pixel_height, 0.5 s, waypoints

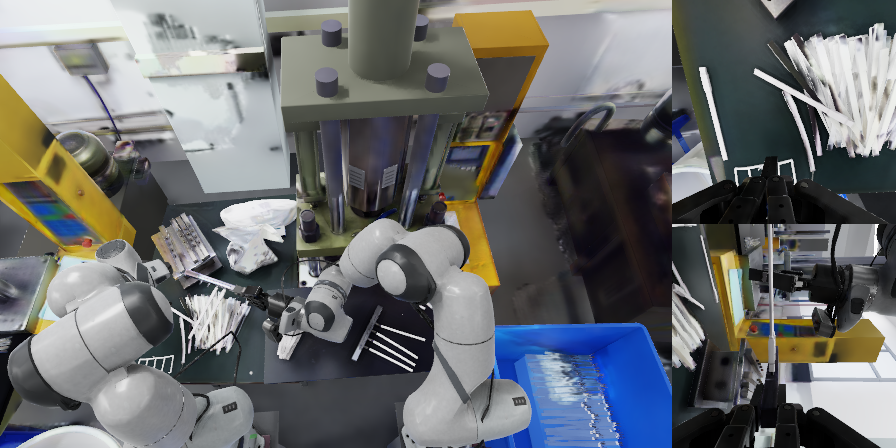R -317 1134 481, -93 2 36, -2 -100 1, 16. L -571 1184 421, -3 99 -13, 100 2 -8, 0. Camera 1327, -2 85 53, 100 2 0

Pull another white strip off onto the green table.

R239291192500500500484 L163313108503453502515
